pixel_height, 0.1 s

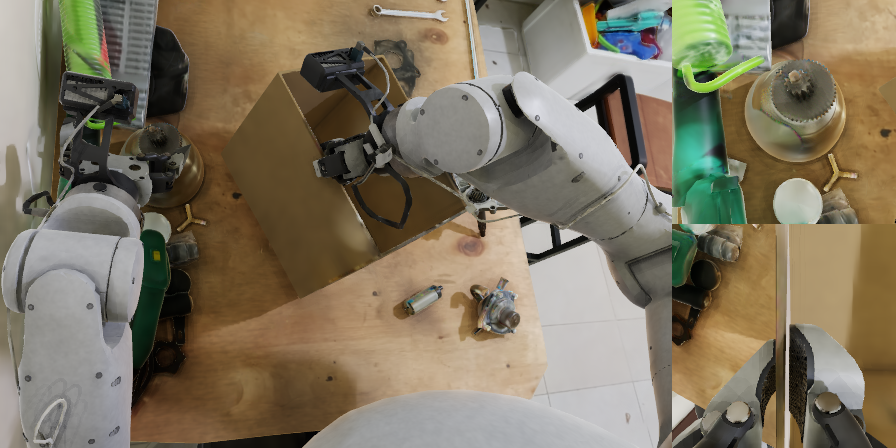R 150 582 279, -39 90 17, 82 26 51, 5. L -83 626 306, 4 55 84, 100 -2 -3, 121. Camera 848, 27 91 32, 96 -28 0

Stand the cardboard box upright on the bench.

R306181243507495486495
